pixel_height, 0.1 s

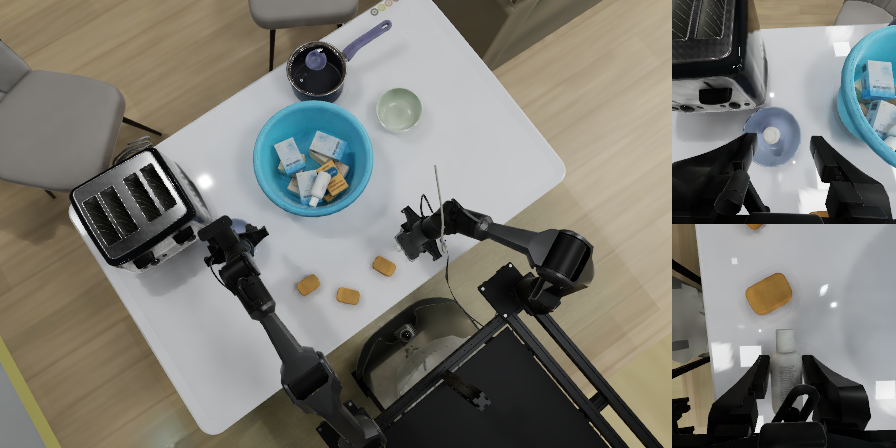R 195 1214 157, -26 96 -14, -54 -3 84, 36. L -252 1098 152, -25 85 46, 88 0 47, 61. Camera 1258, 0 99 16, 100 0 0

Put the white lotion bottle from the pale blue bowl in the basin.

R409236070501501501493 L232243146494494497501
